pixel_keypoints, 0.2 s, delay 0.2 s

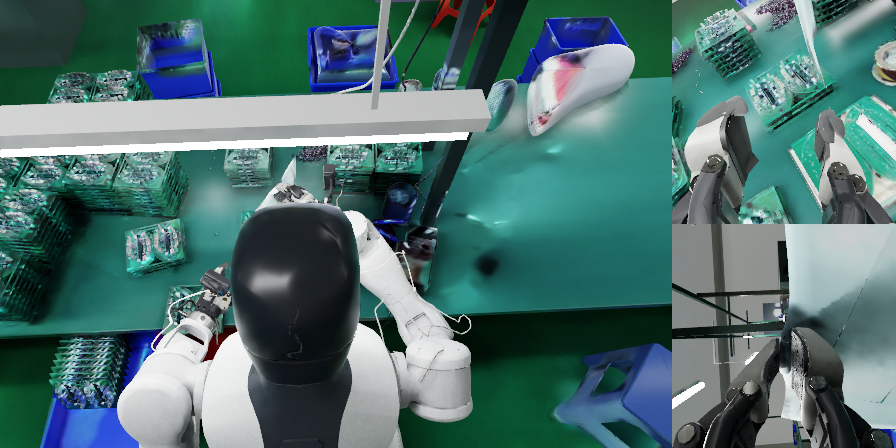R -151 -96 1056, -76 -51 40, 7 55 83, 8. L -276 132 1085, 36 -71 61, 86 50 7, 46. Camera 1216, 0 -50 -87

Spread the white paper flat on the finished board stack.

R477480500443443503445450497 L390584505428540484406523504
